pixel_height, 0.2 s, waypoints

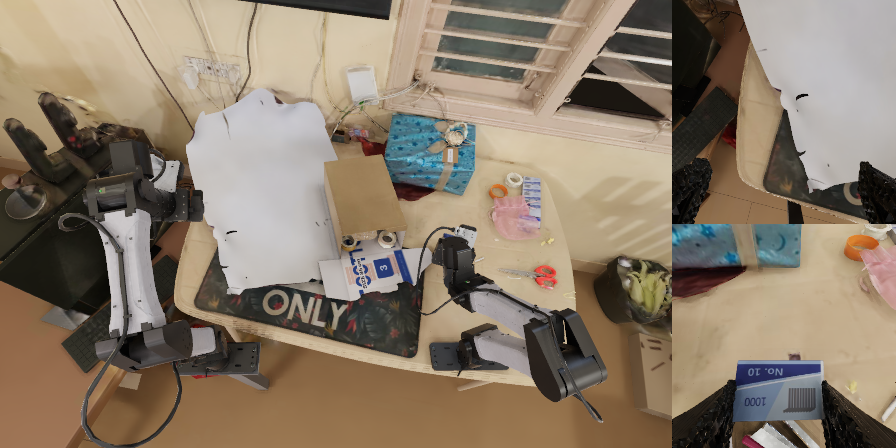R 357 906 459, 24 53 81, 95 3 -30, 53. L -339 678 422, -1 89 45, 100 -1 3, 94. Camera 977, 2 87 50, 100 -2 0

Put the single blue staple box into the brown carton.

R434248098525473503494 L181209299
